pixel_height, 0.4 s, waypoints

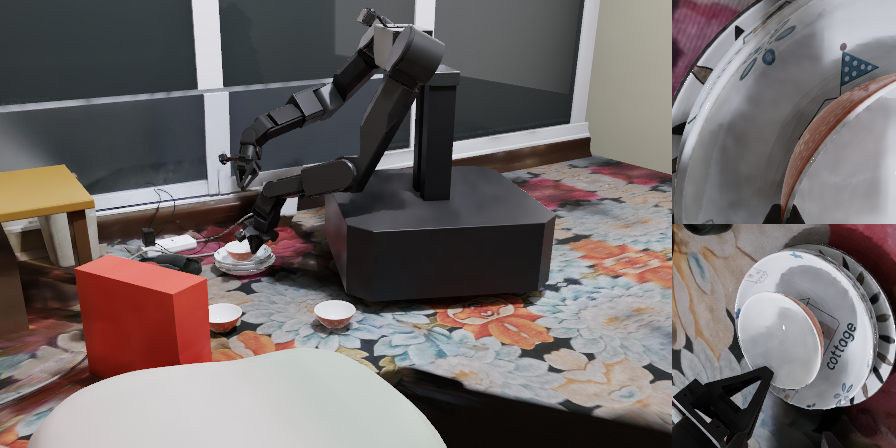R -310 650 2152, -18 80 -57, 24 59 77, 27. L -257 810 1979, -31 93 22, -73 -38 57, 2. Base. Camera 890, 0 34 94, 100 0 0

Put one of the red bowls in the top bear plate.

R242186240500500500501 L255250078502500500528 B500500500
